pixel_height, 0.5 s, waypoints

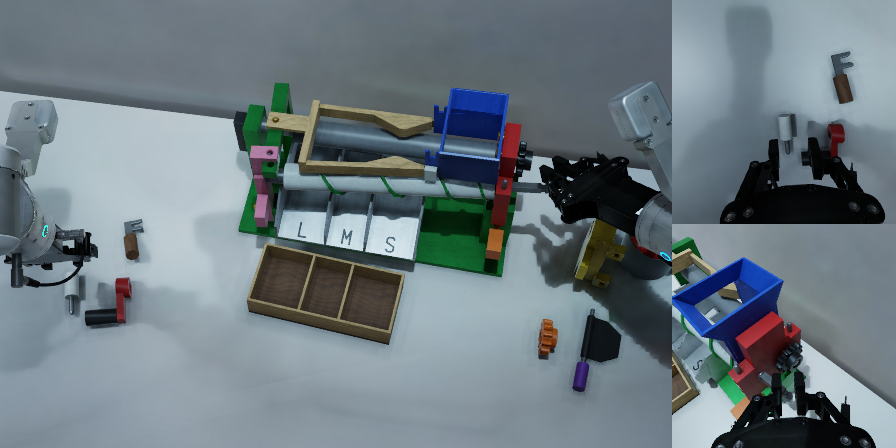R 232 873 554, -52 49 70, 80 0 60, 11. L -301 960 498, -2 96 29, 100 0 9, 26. Camera 1043, 0 87 49, 100 0 0

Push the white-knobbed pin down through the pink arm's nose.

R557172169500500500499 L070276016497497500501
